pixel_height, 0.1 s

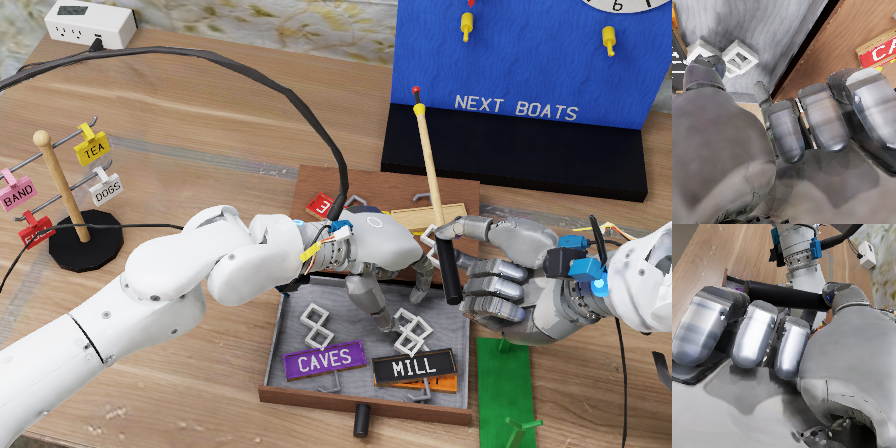R 106 630 457, -89 8 45, -5 -100 7, 12, tips -39 -149 230, -39 -171 232, -15 -140 134, 6 -140 130, 26 -146 123. L 82 832 495, 18 98 -13, 59 0 81, 35, tips -43 148 225, -43 193 226, -16 156 126, 5 157 121, 24 162 112. Camera 883, 0 80 60, 100 0 0

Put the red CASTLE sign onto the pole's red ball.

R442238253500500500488t500501500i500500500r500500500 L393291078501490500502t500501500i500500500
